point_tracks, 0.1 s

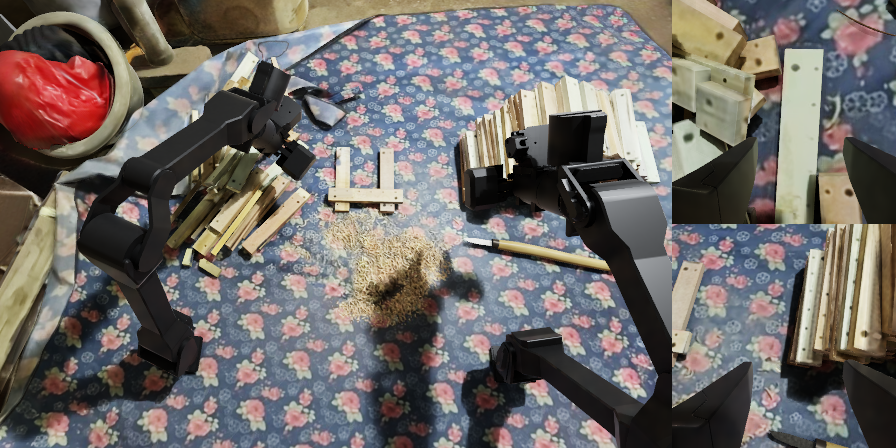R 285 -82 654, -7 -27 96, 99 -13 4, 45. L -119 -161 824, 12 1 99, 77 63 -10, 44. Camera 781, -1 -38 -93
0: (546.2, 188.8, 0.539)
1: (485.3, 178.4, 0.653)
2: (522.5, 173.4, 0.656)
10: (262.6, 135.0, 0.704)
11: (291.6, 157.5, 0.820)
12: (268.9, 139.4, 0.827)

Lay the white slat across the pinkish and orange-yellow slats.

0: (546.2, 188.7, 0.539)
1: (485.4, 178.3, 0.653)
2: (522.6, 173.4, 0.656)
10: (262.9, 147.1, 0.730)
11: (291.3, 167.4, 0.846)
12: (268.8, 149.5, 0.853)
